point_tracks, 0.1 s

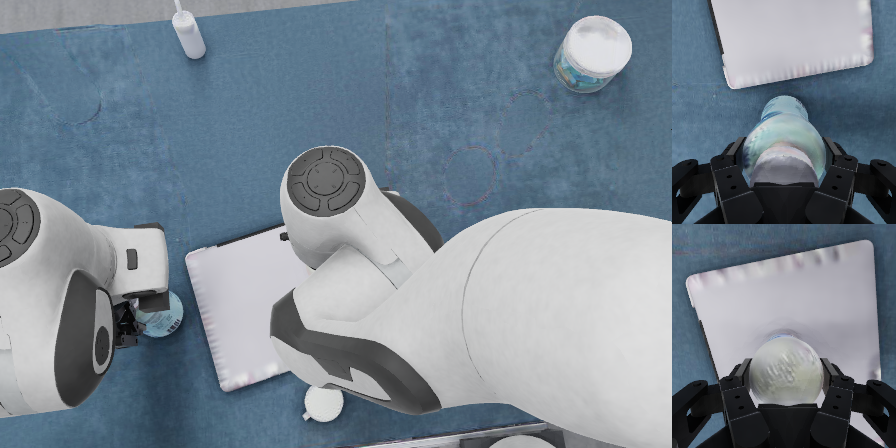R -9 54 839, 0 28 96, 15 95 -28, 58. L -257 96 775, 0 28 96, 15 95 -28, 64. Camera 900, 0 -28 -96
0: (328.5, 241.1, 0.723)
1: (325.5, 236.2, 0.849)
2: (333.7, 290.8, 0.828)
10: (98.3, 281.0, 0.660)
11: (135.9, 332.0, 0.763)
12: (132.2, 267.3, 0.787)

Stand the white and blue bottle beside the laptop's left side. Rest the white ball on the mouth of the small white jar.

0: (328.3, 240.7, 0.728)
1: (327.5, 249.5, 0.849)
2: (331.4, 275.8, 0.838)
10: (100.5, 280.4, 0.664)
11: (136.8, 315.4, 0.773)
12: (134.7, 281.3, 0.785)
